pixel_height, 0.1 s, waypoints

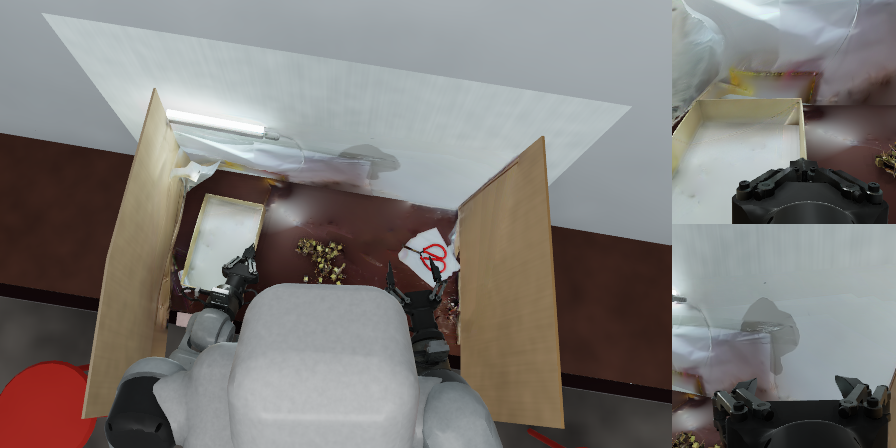R 181 1144 282, -12 24 96, 99 -1 13, 89. L -193 1336 370, 21 48 85, 97 -4 -22, 2. Camera 1394, 1 95 31, 100 -2 0

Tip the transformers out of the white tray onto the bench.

L255246048498500502498
